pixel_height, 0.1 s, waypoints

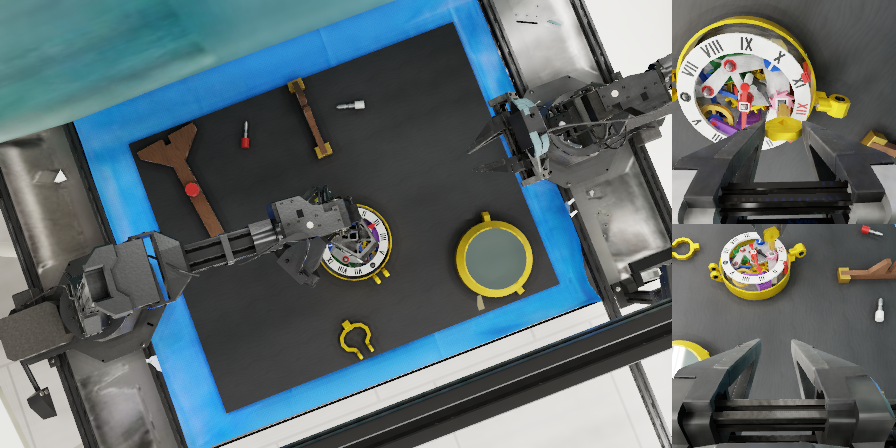R 234 1158 202, -76 58 -29, -36 -1 93, 22. L 2 1259 95, 1 100 0, -73 0 68, 29. Camera 1361, 0 100 8, 100 0 0

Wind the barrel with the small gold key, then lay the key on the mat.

R477158203500501499500 L340226101500500500471
